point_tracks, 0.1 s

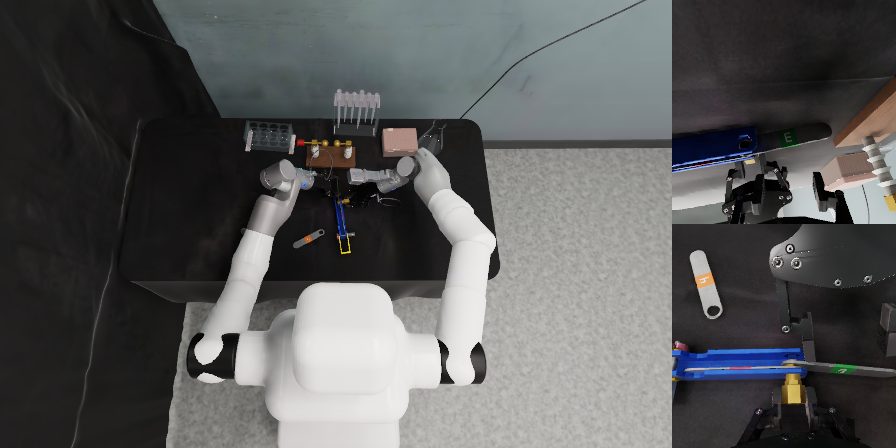R 46 -78 1321, -71 32 62, -14 -94 32, 21. L -4 -123 1284, 60 5 79, -16 -97 18, 48. Camera 1245, 1 -33 -94
0: (377.8, 186.8, 1.247)
1: (350.6, 206.2, 1.315)
2: (348.8, 194.8, 1.328)
10: (310.3, 180.9, 1.189)
11: (333.0, 175.9, 1.290)
12: (336.3, 195.9, 1.278)

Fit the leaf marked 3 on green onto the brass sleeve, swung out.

0: (377.8, 186.8, 1.247)
1: (350.2, 203.3, 1.318)
2: (349.3, 197.8, 1.325)
10: (309.9, 180.4, 1.195)
11: (332.6, 174.3, 1.296)
12: (336.3, 196.6, 1.283)
